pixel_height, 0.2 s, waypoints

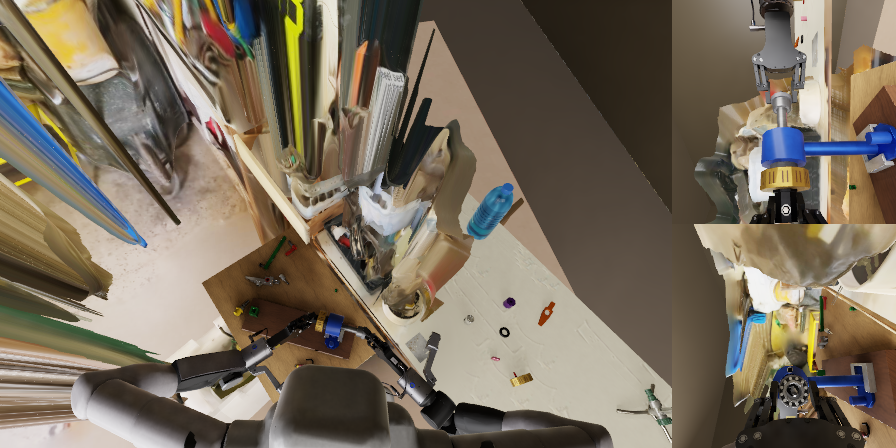R 97 1103 239, -69 3 72, -1 100 -4, 36. L -58 1104 284, 84 1 54, 0 100 -1, 24. Camera 1202, 1 88 47, 100 -1 0

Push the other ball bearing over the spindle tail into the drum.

R366334099502500500464 L312318098501500499476
